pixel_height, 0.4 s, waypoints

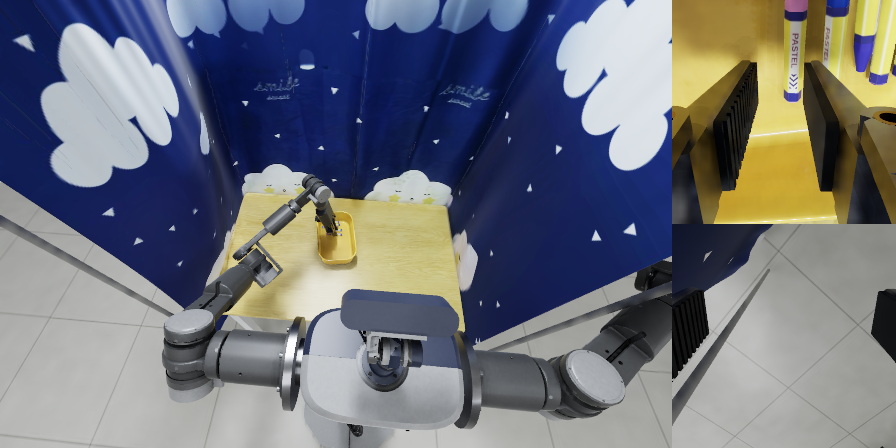R 594 747 370, -3 100 -2, 81 4 59, 74. L -5 1105 658, 26 97 -2, 8 0 100, 22. Camera 1154, 0 85 53, 100 0 0

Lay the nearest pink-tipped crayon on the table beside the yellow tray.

R544254407 L335232042500501500502
